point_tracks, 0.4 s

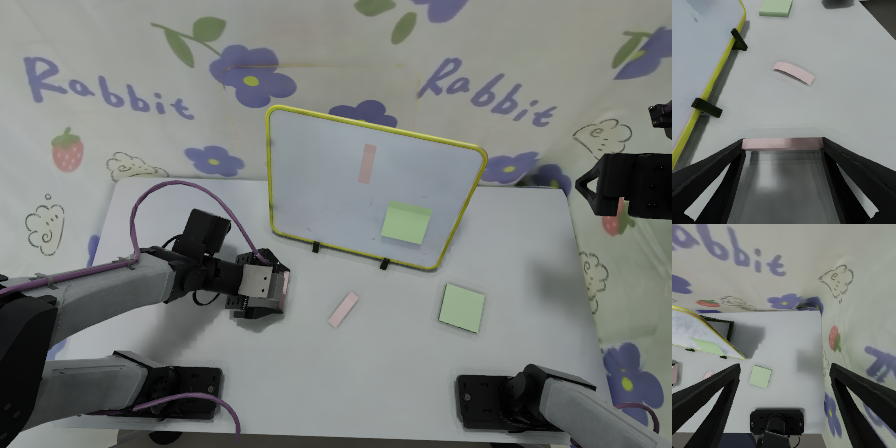R 361 -47 436, 1 -14 99, 100 5 0, 90. L -110 129 673, 76 31 58, -13 93 -33, 75. Camera 708, -1 -36 -93
0: (728.3, 190.2, 0.317)
1: (578.7, 184.3, 0.436)
2: (665.7, 188.4, 0.436)
10: (221.3, 276.4, 0.604)
11: (275.0, 314.9, 0.658)
12: (284.0, 266.2, 0.689)

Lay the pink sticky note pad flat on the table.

10: (238.2, 276.5, 0.579)
11: (275.5, 314.9, 0.660)
12: (282.7, 269.6, 0.693)
